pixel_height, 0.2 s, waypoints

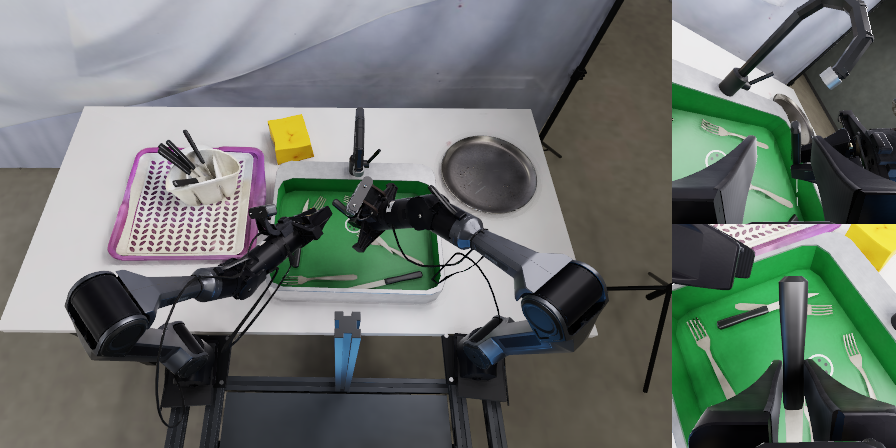R 44 801 439, -52 78 35, 48 -8 88, 15. L -39 768 434, 65 18 73, 60 -71 -36, 42. Camera 974, 0 88 47, 100 0 0

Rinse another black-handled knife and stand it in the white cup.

R356214182503503505485 L334206208501503494499
